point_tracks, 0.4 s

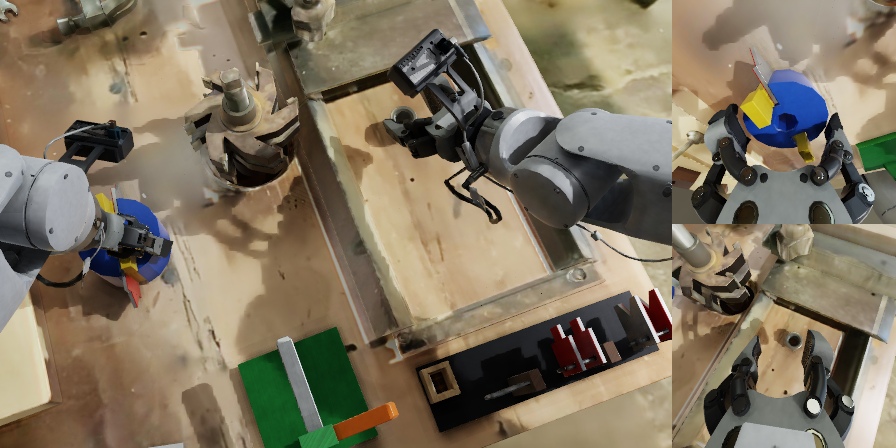R 88 -142 781, -58 -36 73, 71 -67 22, 59. L -267 20 785, 3 16 99, 99 16 -6, 109. Camera 798, 0 -32 -95
0: (478.4, 134.5, 0.693)
1: (384.6, 130.1, 0.772)
2: (428.1, 89.8, 0.790)
10: (80.2, 224.5, 0.666)
11: (171.6, 248.8, 0.781)
12: (71.9, 231.8, 0.788)

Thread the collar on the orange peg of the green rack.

0: (427.6, 134.5, 0.664)
1: (333.5, 133.0, 0.741)
2: (378.3, 88.9, 0.760)
10: (79.1, 228.3, 0.664)
11: (166.0, 260.7, 0.775)
12: (82.0, 228.5, 0.789)
